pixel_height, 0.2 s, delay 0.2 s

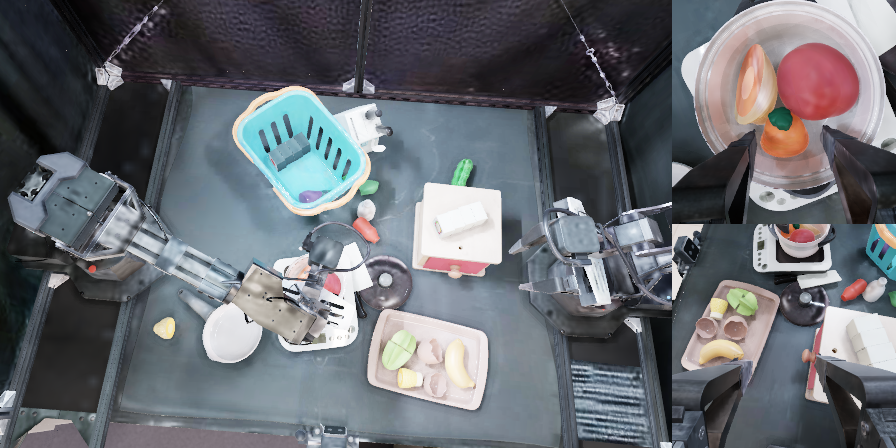R 297 680 176, -64 76 -6, -9 0 100, 48. L -34 837 157, 4 93 36, 95 7 -29, 44. Camera 923, 2 94 34, 100 -2 0

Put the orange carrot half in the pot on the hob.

R522268243500500500501 L314292120499507499499
